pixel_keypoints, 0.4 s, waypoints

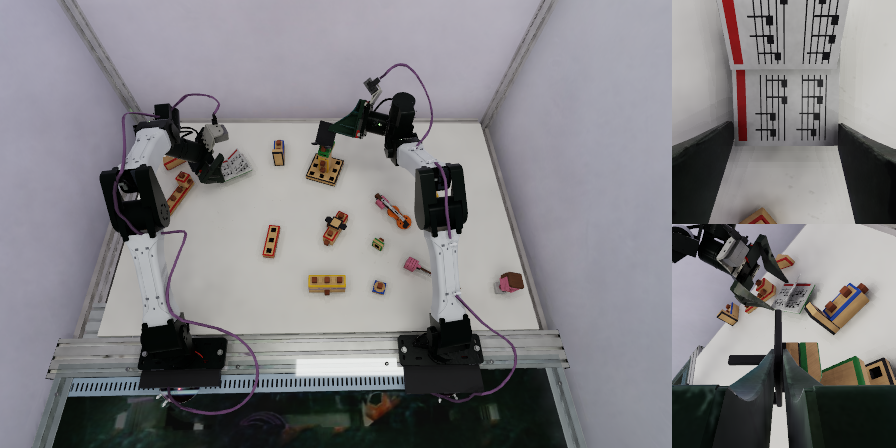R -5 -271 1008, -95 -28 13, 20 -25 95, 4. L -358 -162 1100, 57 9 81, 50 75 -44, 72. Camera 928, 2 -48 -88

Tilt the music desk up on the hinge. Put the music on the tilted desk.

R538375486495360490497359481 L345400488385420497379402480
